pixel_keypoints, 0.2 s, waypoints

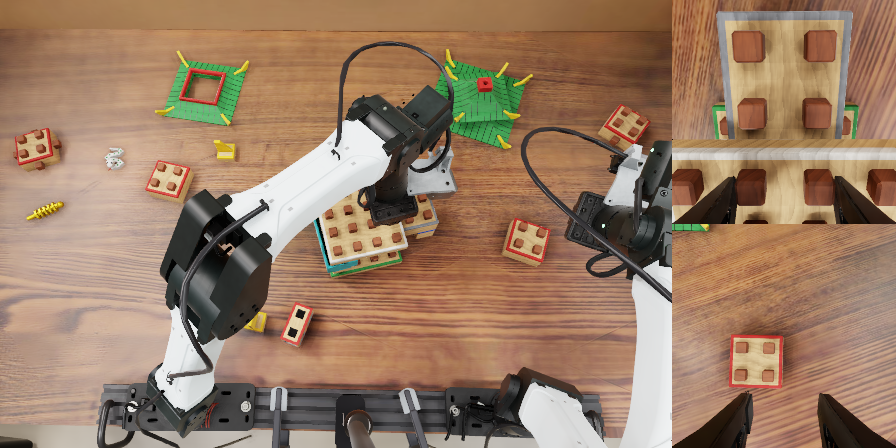R 361 -3 694, 16 -10 98, 94 32 -13, 31. L 85 -27 784, 13 33 93, 23 91 -35, 45. Camera 837, -1 -36 -93

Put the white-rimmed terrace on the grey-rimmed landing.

R788510500734487500773506499 L549438527550495532546479512
